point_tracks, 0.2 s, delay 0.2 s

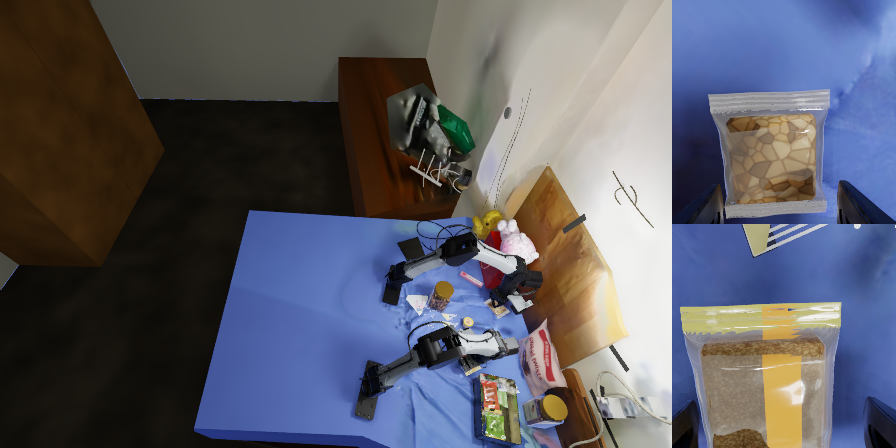R 524 528 1309, -4 49 87, 92 -32 22, 81. L 707 338 1430, 6 73 68, -89 35 -30, 57. Camera 1382, 0 -62 -78
0: (481.8, 353.4, 1.204)
1: (458.1, 363.2, 1.298)
2: (479.6, 352.8, 1.320)
10: (508.4, 285.6, 1.349)
11: (493.6, 306.4, 1.419)
12: (506.7, 298.8, 1.442)

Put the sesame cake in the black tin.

0: (479.8, 354.9, 1.216)
1: (455.4, 364.7, 1.307)
2: (476.3, 354.7, 1.333)
10: (508.4, 285.6, 1.349)
11: (493.5, 306.4, 1.418)
12: (506.8, 298.8, 1.442)
